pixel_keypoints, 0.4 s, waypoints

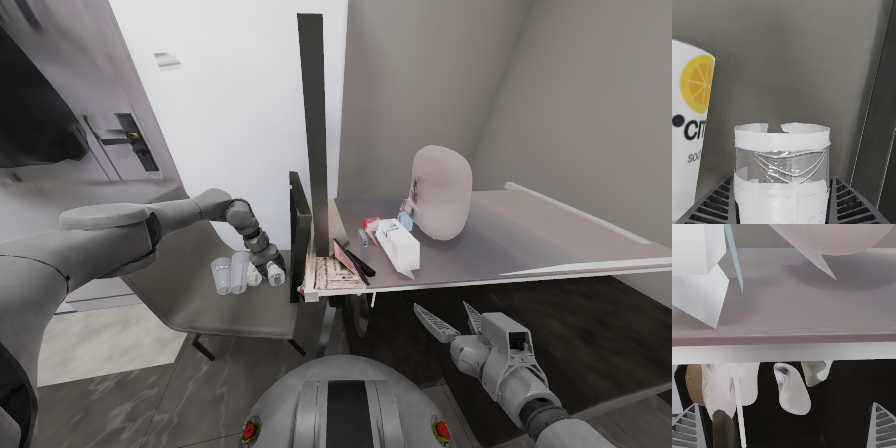R 277 221 497, -2 -18 98, 100 -2 2, 119. L -255 215 808, 15 76 63, 91 -36 20, 68. Base. Camera 648, 0 -84 -55

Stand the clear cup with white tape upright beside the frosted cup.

L430547501449569500432580503 B500500500
